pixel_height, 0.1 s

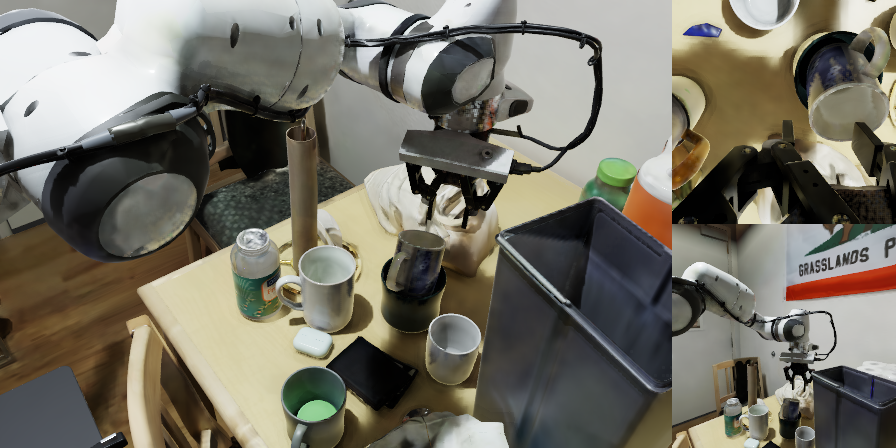R 167 572 688, 0 100 0, -93 0 37, 44. Camera 782, 0 65 76, 100 0 0

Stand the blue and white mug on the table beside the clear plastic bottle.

R445233176500502500501
